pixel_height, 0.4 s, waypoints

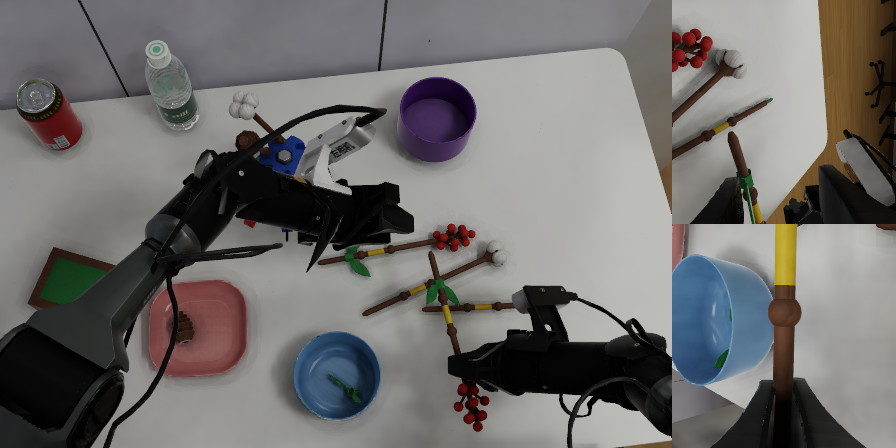R 151 912 163, -71 69 15, 70 69 17, 7. L 67 829 309, 80 60 2, 60 -80 2, 37. Camera 1018, 0 94 35, 100 0 0

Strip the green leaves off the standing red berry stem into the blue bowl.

R459363110503499501493 L406257156488499508499
